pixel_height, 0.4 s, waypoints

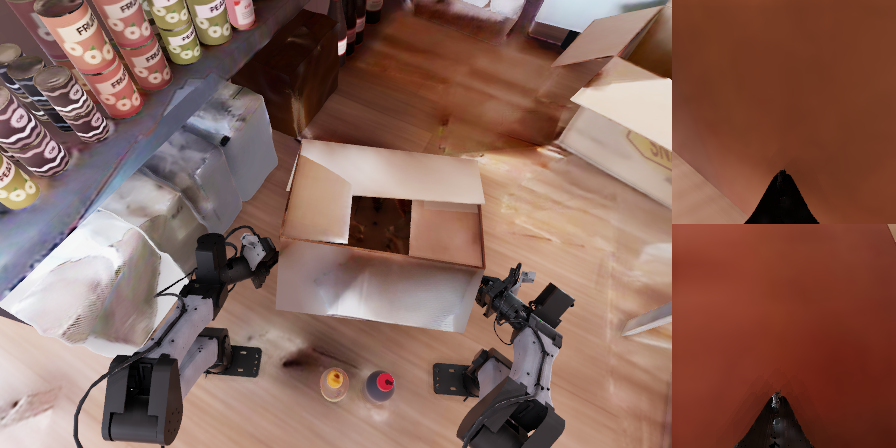R 336 848 320, -56 30 77, 17 95 -25, 0. L -121 849 373, 81 35 47, 51 -1 -86, 0. Camera 975, 1 88 48, 100 -1 0

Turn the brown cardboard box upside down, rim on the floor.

R470223281509472510500 L298205282508519491500
